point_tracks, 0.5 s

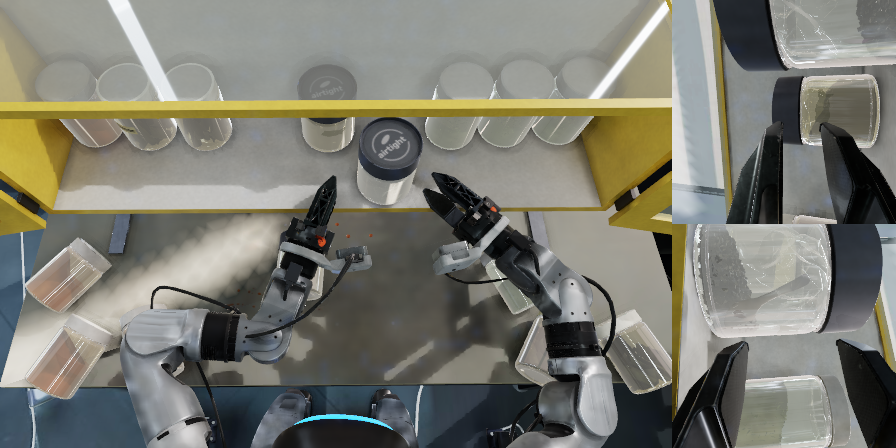R 140 -55 635, -71 -67 21, 5 -35 -94, 48. L -7 -53 625, 36 -91 18, -3 19 98, 19. Camera 805, 0 -41 -91
0: (500.3, 242.4, 0.610)
1: (428.2, 195.1, 0.667)
2: (440.6, 174.8, 0.604)
10: (298.7, 265.6, 0.603)
11: (330.6, 189.9, 0.644)
12: (331.2, 182.4, 0.606)

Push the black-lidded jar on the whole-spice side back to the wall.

0: (477.6, 266.4, 0.617)
1: (412.6, 207.5, 0.658)
2: (436.8, 188.2, 0.598)
10: (245.1, 290.3, 0.604)
11: (281.2, 212.2, 0.639)
12: (278.6, 207.5, 0.602)
